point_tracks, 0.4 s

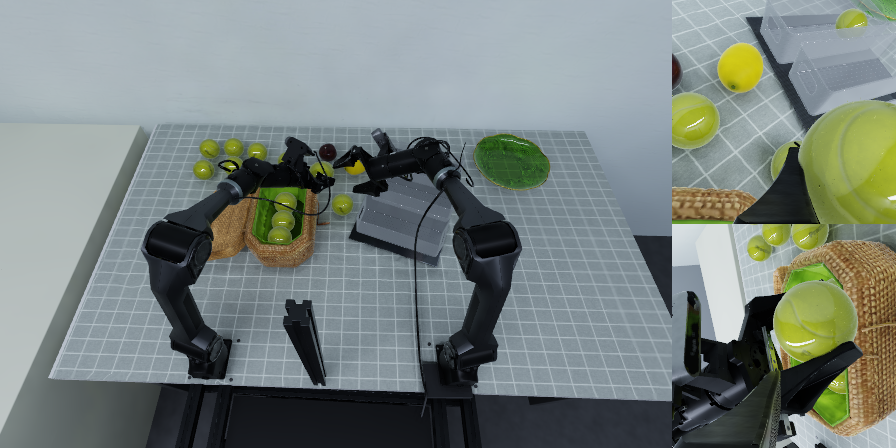R 31 -122 903, -81 14 57, 54 56 63, 91. L -36 -128 951, 71 -7 70, 65 45 -61, 60. Camera 934, -1 -52 -86
0: (389.8, 165.4, 0.835)
1: (336.4, 162.0, 0.868)
2: (358.7, 190.0, 0.938)
10: (287.0, 175.5, 0.867)
11: (332.2, 182.3, 0.927)
12: (313.7, 171.5, 0.976)

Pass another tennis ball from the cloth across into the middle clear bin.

0: (388.0, 163.9, 0.824)
1: (333.5, 158.8, 0.851)
2: (355.1, 187.6, 0.925)
10: (281.4, 176.5, 0.859)
11: (325.9, 182.9, 0.917)
12: (316.2, 174.5, 0.949)
